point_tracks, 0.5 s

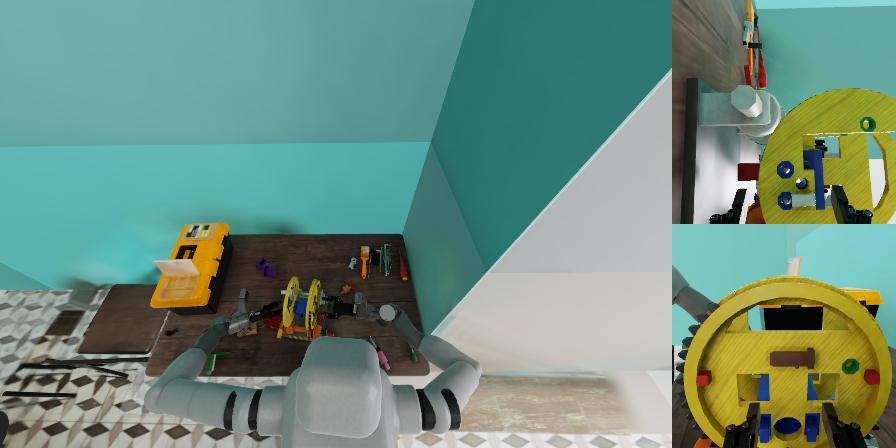R -50 344 1062, -99 -12 7, 14 -76 63, 52. L -243 369 1126, 93 -30 23, -2 -64 -77, 70. Camera 1192, -1 -64 -77
0: (352.5, 310.0, 1.053)
1: (322.5, 314.4, 1.039)
2: (325.4, 297.7, 1.085)
10: (254.3, 317.4, 1.098)
11: (279.3, 302.9, 1.091)
12: (283.0, 310.8, 1.160)

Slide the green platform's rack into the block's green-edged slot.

0: (352.6, 310.1, 1.053)
1: (322.6, 314.5, 1.038)
2: (325.5, 297.7, 1.084)
10: (249.1, 319.8, 1.072)
11: (276.6, 307.8, 1.087)
12: (277.4, 310.6, 1.130)
